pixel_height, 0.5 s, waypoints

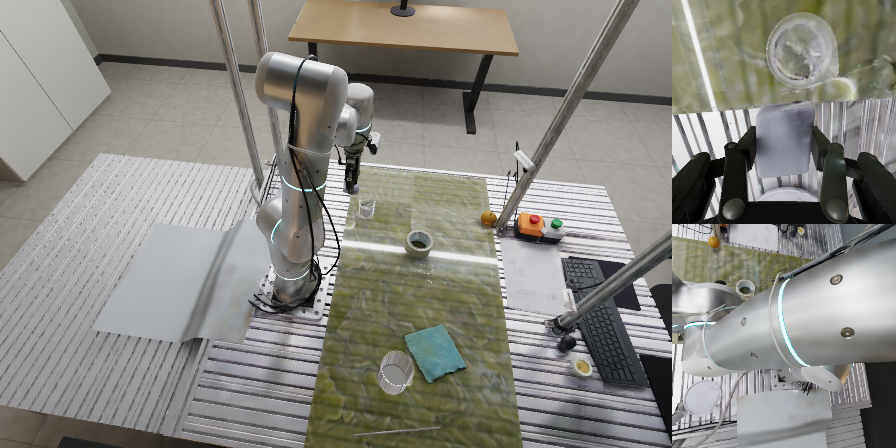R 59 1030 976, -1 100 0, -24 0 -97, 47. Camera 1150, 0 79 61, 100 0 0

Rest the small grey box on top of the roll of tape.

R399212125500522499460
